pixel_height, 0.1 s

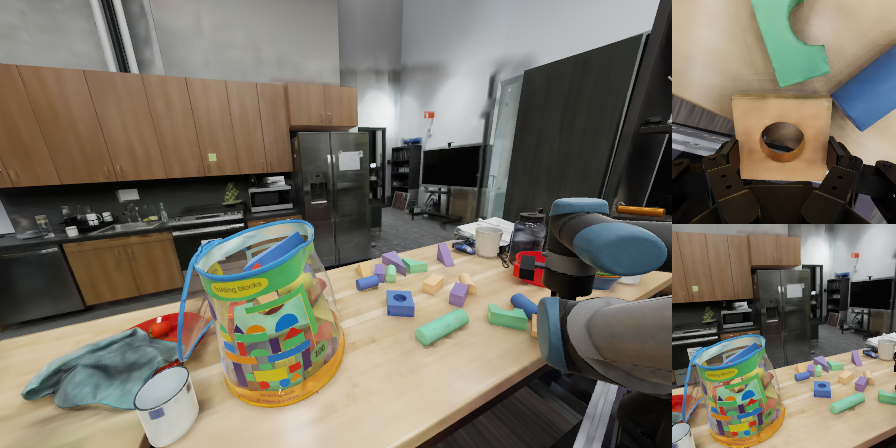R 489 400 411, 4 100 -4, 67 1 74, 70. Camera 431, -2 27 96, 100 7 0

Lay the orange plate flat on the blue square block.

R549309081500505499460
